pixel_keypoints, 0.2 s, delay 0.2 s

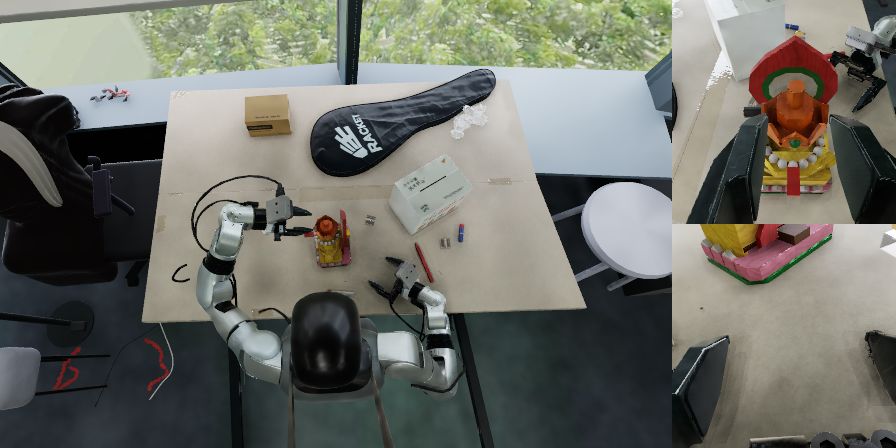R 126 133 1035, -77 -40 50, 61 -70 38, 82. L -66 -5 867, 90 5 43, 10 94 -32, 35. Camera 1039, 0 -33 -94

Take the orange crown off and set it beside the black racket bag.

L438496522487513520485485517
